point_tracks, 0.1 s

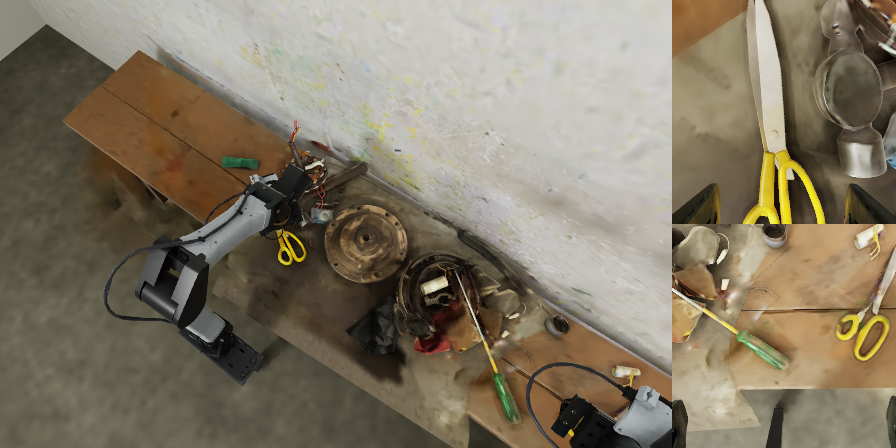R 418 322 665, 26 1 96, 82 53 -23, 98. L -148 -16 1050, -12 7 99, 92 -36 14, 61. Camera 1056, 0 -40 -92
0: (627.4, 466.1, 0.549)
1: (561.6, 401.5, 0.678)
2: (632.2, 448.6, 0.651)
10: (277.0, 213.2, 0.932)
11: (292.8, 212.1, 1.056)
12: (262.8, 223.4, 1.045)

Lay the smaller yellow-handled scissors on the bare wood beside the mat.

10: (278.2, 216.6, 0.949)
11: (291.1, 215.0, 1.074)
12: (262.3, 227.3, 1.059)
